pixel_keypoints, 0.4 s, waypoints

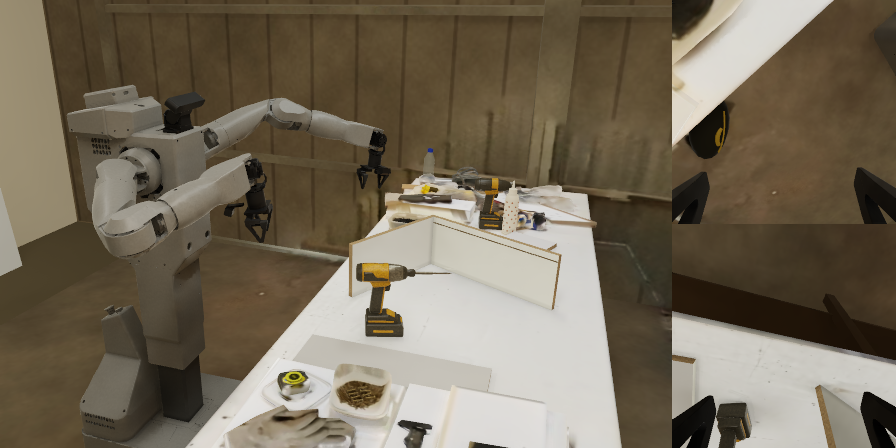R -228 29 1846, 15 92 35, 6 -37 93, 89. L 156 -168 2626, -12 95 28, -86 4 -51, 89. Base. Camera 920, 0 -94 -34

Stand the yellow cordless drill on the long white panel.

R421455498426519496432500497 L540403498 B500500500
